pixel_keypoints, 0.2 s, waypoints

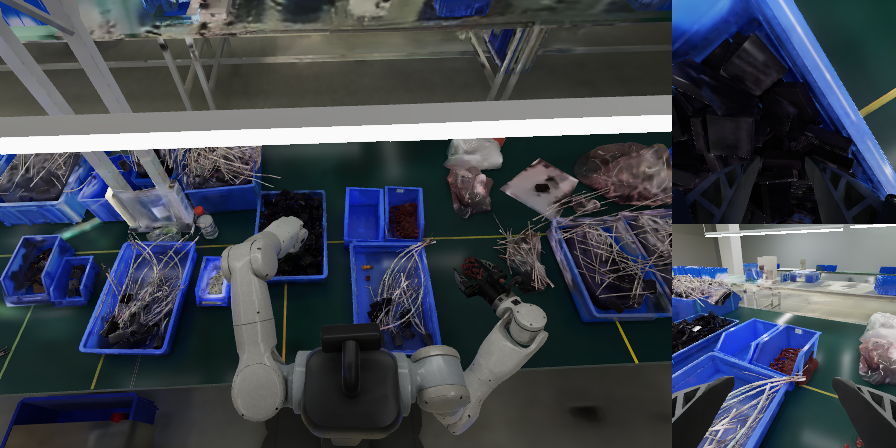R 421 140 1163, -41 -56 72, 90 -36 23, 82. L -167 152 1399, -7 52 85, -56 69 -46, 39. Camera 1321, -1 -56 -83

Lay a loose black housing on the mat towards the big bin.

L456538504452569502463549505
